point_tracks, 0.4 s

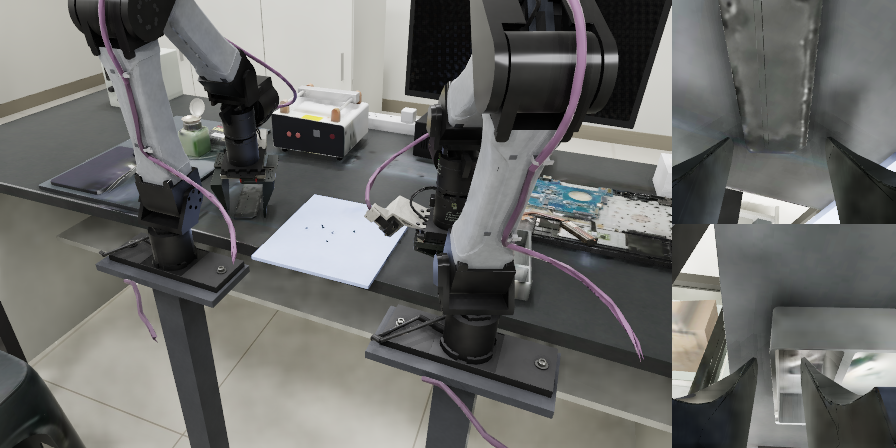R 203 79 772, 1 86 50, 29 -48 83, 31. L -171 -29 975, 0 77 64, 100 0 1, 66. Camera 491, 0 -86 -52
0: (481.2, 206.1, 0.712)
1: (469.6, 286.2, 0.751)
2: (472.0, 266.8, 0.793)
10: (239.1, 154.6, 0.898)
11: (269.1, 208.5, 0.975)
12: (223.7, 208.6, 0.974)

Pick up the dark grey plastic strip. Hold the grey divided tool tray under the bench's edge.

0: (481.2, 206.6, 0.712)
1: (469.4, 286.7, 0.751)
2: (472.4, 267.6, 0.793)
10: (239.1, 154.6, 0.898)
11: (269.0, 208.5, 0.975)
12: (223.8, 208.6, 0.974)
